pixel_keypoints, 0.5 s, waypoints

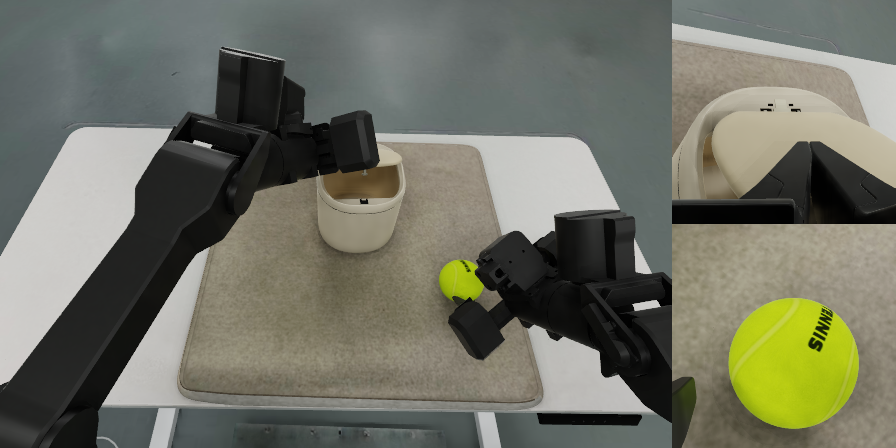R 207 82 529, -25 -5 97, 80 -58 17, 86. L -3 -102 509, 51 -26 82, 83 -7 -55, 0. Camera 576, 2 -55 -83

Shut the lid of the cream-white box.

R721598460625598472670534464 L451423515507414523495418521
